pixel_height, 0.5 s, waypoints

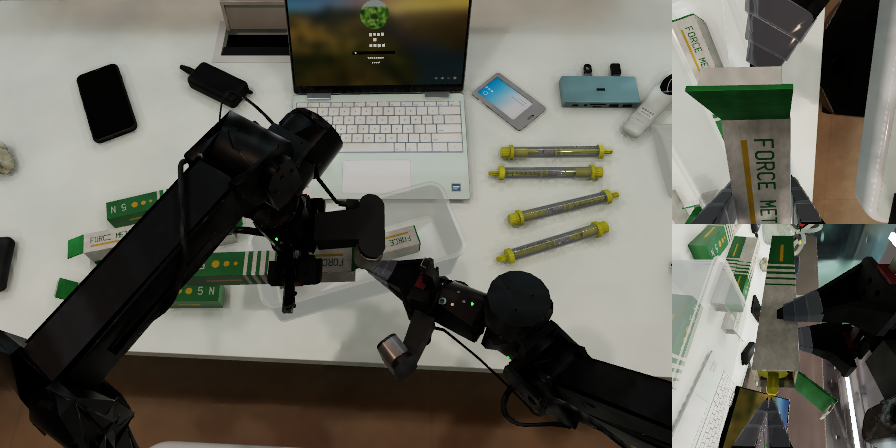R 1 678 280, -86 9 50, -10 -99 1, 0. L -80 671 287, 15 99 -2, -4 -1 -100, 32. Camera 850, -6 89 45, 100 7 0

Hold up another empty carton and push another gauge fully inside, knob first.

R362267174500500500500 L309263178500500500495
